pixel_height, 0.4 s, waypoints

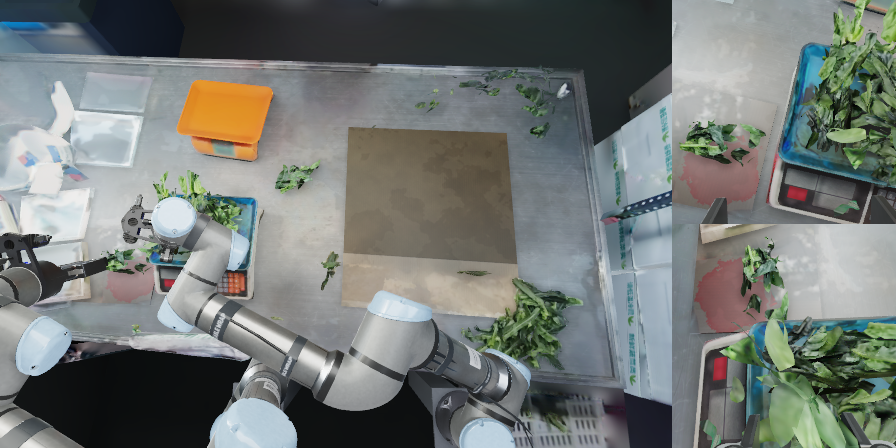R -493 872 191, -49 87 5, 10 0 100, 53. L -615 752 107, -6 93 37, 99 0 16, 87. Camera 1137, -5 97 25, 100 5 0

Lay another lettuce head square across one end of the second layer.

R179242229500500500501 L088264385500500500501
